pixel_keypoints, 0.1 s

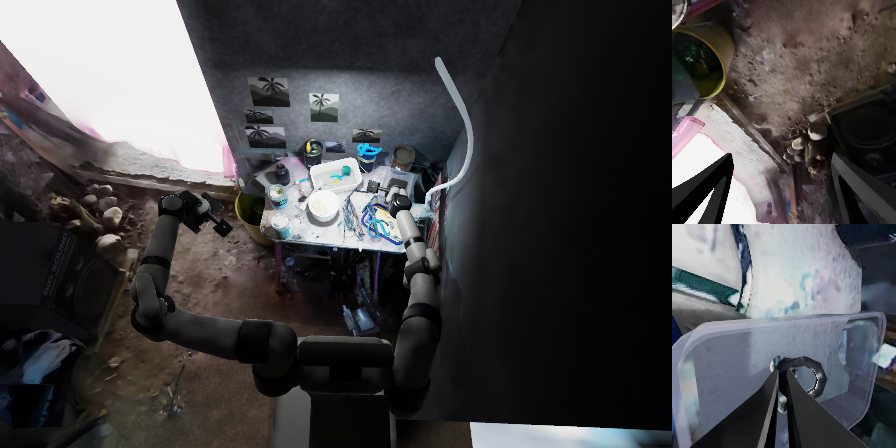R 222 -127 1478, -1 -13 99, 25 -96 -12, 6. L -417 -11 1190, -20 34 92, -59 71 -39, 70. Camera 1292, 2 -46 -89

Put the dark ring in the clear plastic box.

R558454504552452503553446503 L365473500360508502379482498
